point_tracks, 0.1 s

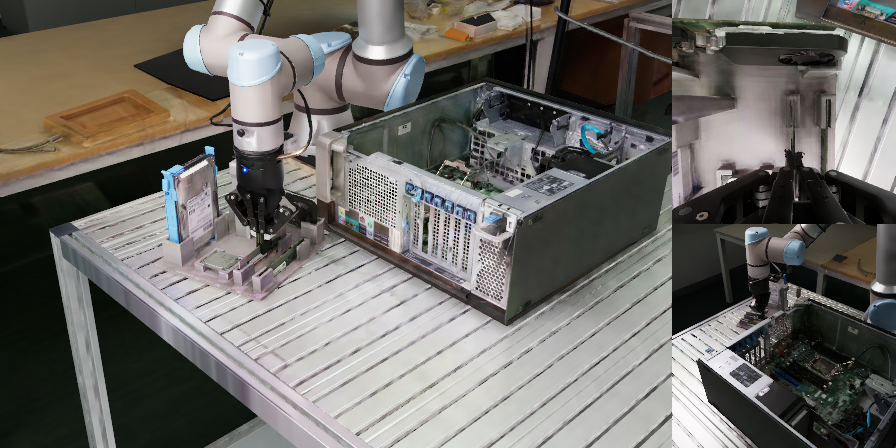R -116 33 1317, 0 88 47, 87 23 -43, 3. Camera 694, 0 -88 -47
0: (260.1, 176.4, 1.260)
1: (257.7, 242.7, 1.322)
2: (269.6, 246.1, 1.312)

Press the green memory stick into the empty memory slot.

0: (259.0, 163.1, 1.249)
1: (257.3, 230.8, 1.310)
2: (267.8, 233.8, 1.301)
